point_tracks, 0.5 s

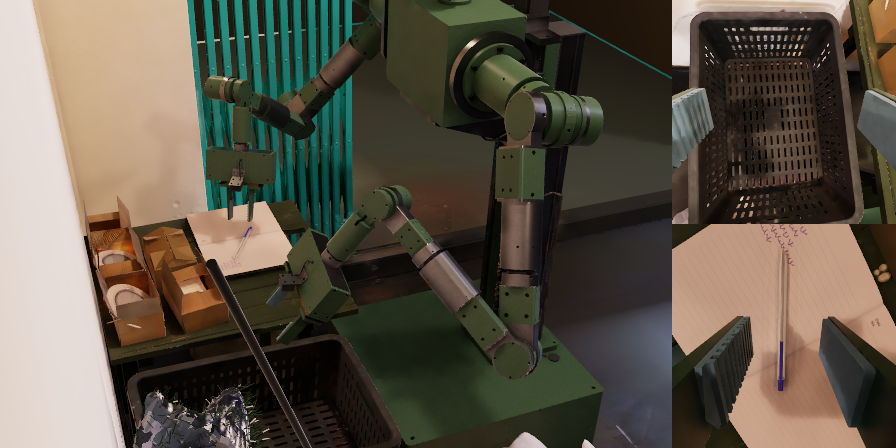R -220 -23 2037, -4 96 27, -99 -9 15, 40. L -99 168 1568, -59 70 40, -27 -64 72, 86. Base. Camera 1128, 0 -86 -52
0: (241.2, 163.1, 2.005)
1: (253.0, 215.2, 2.033)
2: (227.8, 213.0, 2.042)
10: (319.5, 272.4, 1.520)
11: (273.6, 297.6, 1.606)
12: (287.0, 340.3, 1.530)
base: (0.000, 0.000, 0.000)

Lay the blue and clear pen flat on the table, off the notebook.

0: (239.8, 187.4, 2.003)
1: (253.7, 236.1, 2.050)
2: (228.9, 233.4, 2.061)
10: (319.4, 272.3, 1.520)
11: (273.5, 297.7, 1.606)
12: (287.0, 340.3, 1.530)
